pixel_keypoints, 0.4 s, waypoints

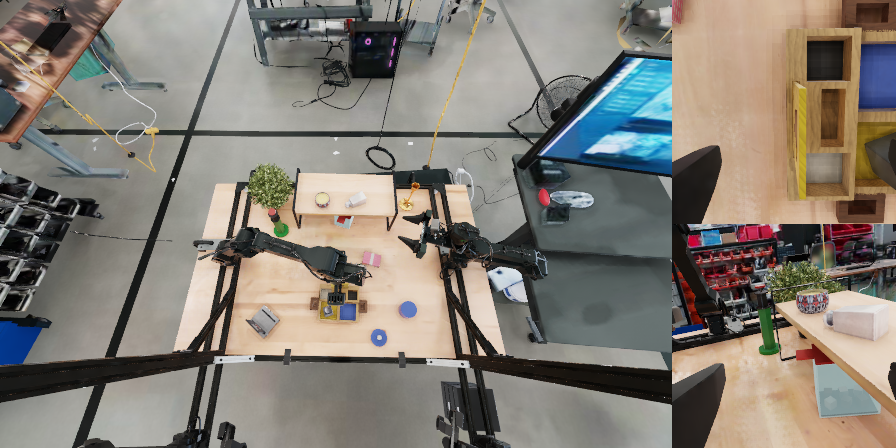R 242 14 907, -95 -28 15, 31 -81 49, 80. L 15 207 905, 18 42 89, -5 91 -42, 80. Camera 1037, 0 -42 -91

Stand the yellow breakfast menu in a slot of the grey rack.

R600520500 L499576518503597529505577504
